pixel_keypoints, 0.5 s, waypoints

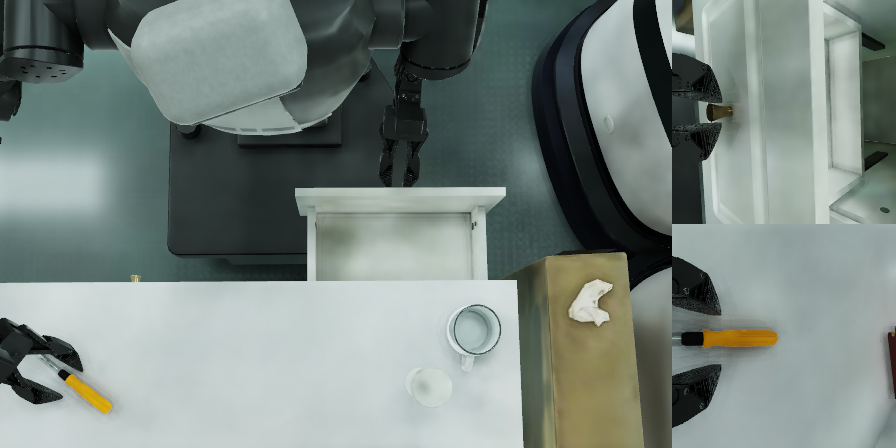R -456 269 1377, 53 51 68, -60 79 -13, 50. L 119 -72 1586, -7 85 52, -100 -8 1, 19. Camera 1426, 0 -15 -99

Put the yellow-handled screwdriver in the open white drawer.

R182695507251711506226761507 L567363500555445500565446500
